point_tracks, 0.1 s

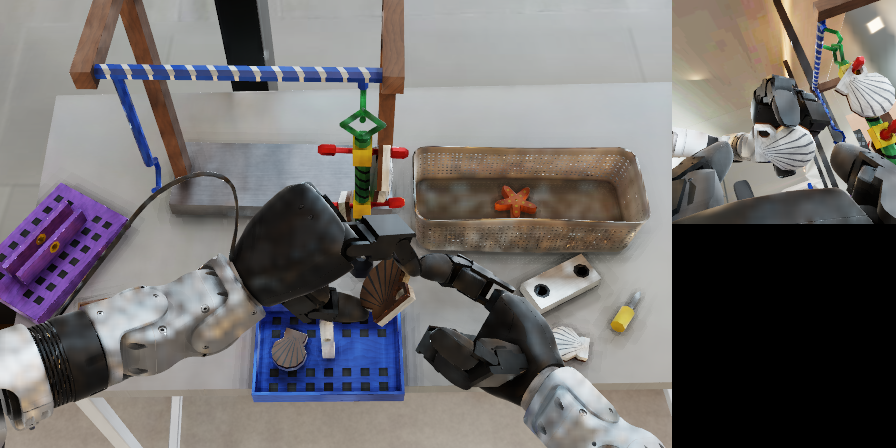R 82 61 625, -77 -47 -43, -7 -62 78, 71, tips -26 56 126, -25 138 118, -53 60 57. L 39 52 619, 69 33 65, 67 -63 -40, 47, tips 4 54 129, 5 110 133, 42 40 58. Camera 702, -2 -55 -83
0: (529.4, 353.0, 0.677)
1: (444.4, 337.0, 0.589)
2: (425.5, 260.8, 0.660)
3: (-0.026, 0.056, 0.126)
4: (-0.025, 0.138, 0.118)
5: (-0.053, 0.060, 0.057)
10: (276.3, 241.9, 0.541)
11: (412.6, 262.5, 0.606)
12: (356.1, 310.5, 0.632)
13: (0.004, 0.054, 0.129)
14: (0.005, 0.110, 0.133)
15: (0.042, 0.040, 0.058)

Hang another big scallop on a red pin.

0: (529.6, 353.1, 0.676)
1: (445.3, 339.9, 0.586)
2: (425.2, 258.4, 0.663)
5: (-0.053, 0.060, 0.056)
10: (281.2, 236.4, 0.535)
11: (403.7, 270.7, 0.605)
12: (387.4, 285.7, 0.614)
14: (0.005, 0.111, 0.133)
